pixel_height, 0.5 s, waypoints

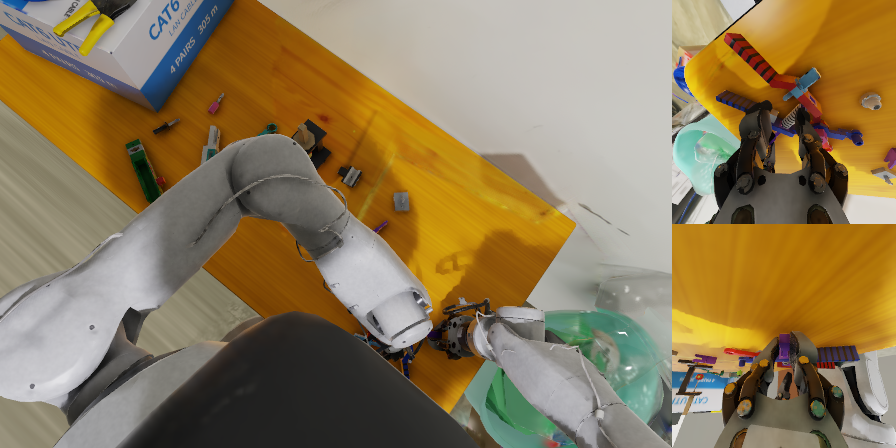R 221 1018 13, -34 94 4, -10 1 -100, 14. L 98 984 -1, -2 98 -20, -46 17 87, 30. Camera 1039, 0 97 25, 100 0 0

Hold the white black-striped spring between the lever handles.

R438335021500500500493 L378352060473449537503
